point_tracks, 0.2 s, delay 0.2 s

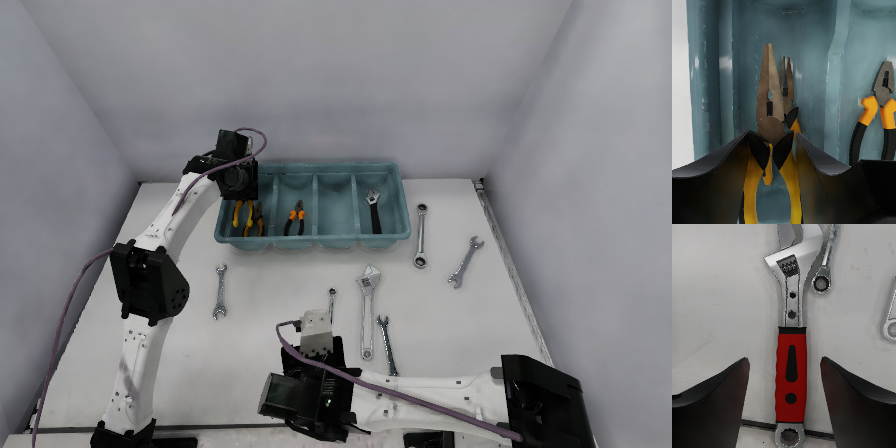R -43 291 686, -15 -13 98, 98 -14 14, 60. L -248 -79 925, -5 -5 100, 100 -1 5, 39. Camera 799, 0 -62 -79
0: (321.4, 405.7, 0.568)
1: (295.2, 370.8, 0.680)
2: (334.0, 363.1, 0.691)
10: (234.9, 193.7, 0.806)
11: (256.5, 195.3, 0.927)
12: (234.6, 195.4, 0.924)

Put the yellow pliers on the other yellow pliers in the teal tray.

0: (323.6, 405.9, 0.568)
1: (298.8, 371.6, 0.682)
2: (337.2, 363.5, 0.691)
10: (233.8, 186.5, 0.795)
11: (249.2, 184.7, 0.913)
12: (241.8, 184.9, 0.913)
